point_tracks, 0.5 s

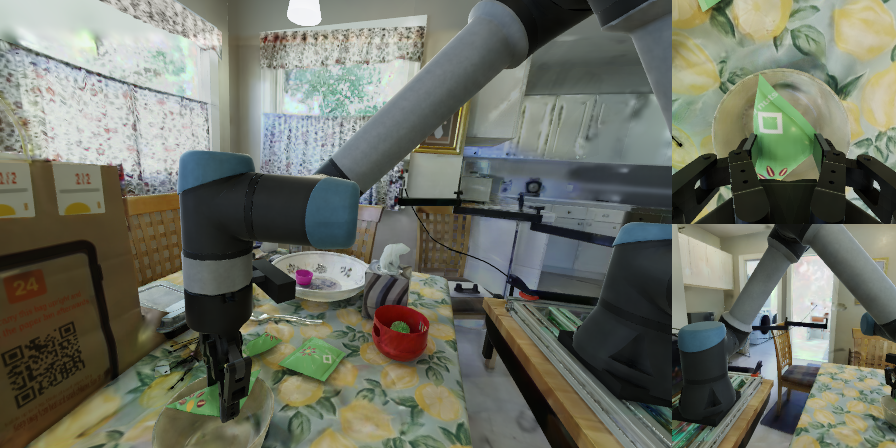R -148 219 354, -7 98 21, 63 20 -75, 48. Camera 395, 7 -98 -21
0: (220.5, 307.8, 0.329)
1: (214.8, 375.2, 0.379)
2: (231.2, 410.1, 0.328)

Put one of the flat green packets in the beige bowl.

0: (220.5, 338.2, 0.335)
1: (216.3, 403.5, 0.381)
2: (229.7, 434.8, 0.339)
